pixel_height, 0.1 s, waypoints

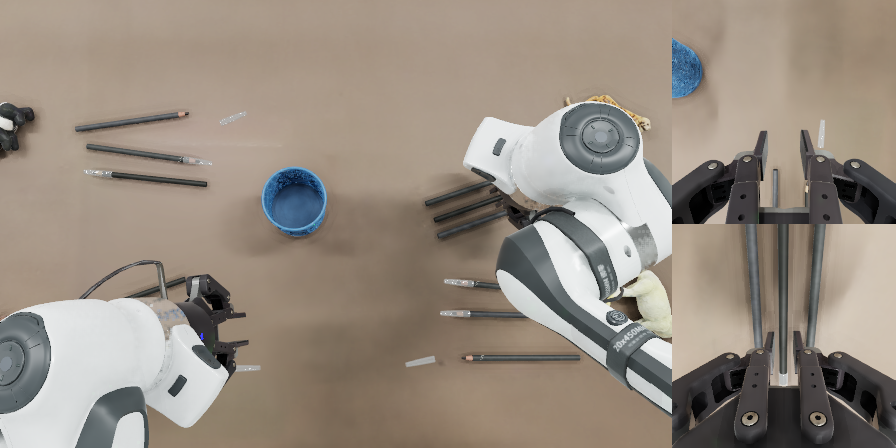R 251 858 147, 2 100 1, -33 0 94, 20. L -120 763 -41, 32 95 2, 10 -2 -99, 31. Camera 883, 1 99 12, 100 -1 0

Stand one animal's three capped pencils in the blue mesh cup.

R537182056500502500499 L187260136504501467501
